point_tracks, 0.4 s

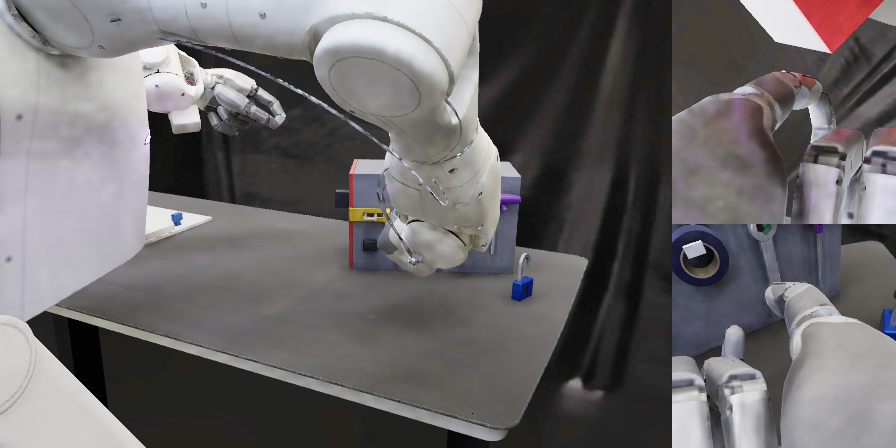R 153 9 959, 37 -34 87, 73 -46 -49, 31, tips -45 -79 197, -41 -116 195, -23 -77 97, -3 -80 91, 15 -86 82. L -99 -176 1108, 77 63 1, 17 -22 96, 0, tips -35 95 189, -36 100 189, -20 77 100, 0 78 93, 19 82 85. Camera 397, 0 -96 -29
0: (416.9, 260.9, 0.855)
1: (423.5, 237.6, 0.971)
2: (451.1, 222.0, 0.946)
3: (-0.045, -0.079, 0.197)
4: (-0.041, -0.116, 0.195)
5: (-0.023, -0.077, 0.097)
6: (-0.003, -0.080, 0.091)
7: (0.015, -0.086, 0.082)
10: (226.4, 79.8, 1.107)
11: (281.1, 123.0, 1.117)
12: (278.2, 123.8, 1.098)
13: (-0.035, 0.095, 0.189)
14: (-0.036, 0.100, 0.189)
15: (-0.020, 0.077, 0.100)
16: (0.000, 0.078, 0.093)
17: (0.019, 0.082, 0.085)

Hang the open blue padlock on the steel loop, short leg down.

0: (422.4, 261.8, 0.856)
1: (431.5, 241.9, 0.973)
2: (461.1, 226.6, 0.946)
5: (-0.023, -0.077, 0.098)
7: (0.015, -0.087, 0.082)
10: (226.5, 79.7, 1.107)
11: (281.1, 122.9, 1.117)
12: (278.2, 123.7, 1.098)
14: (-0.036, 0.099, 0.189)
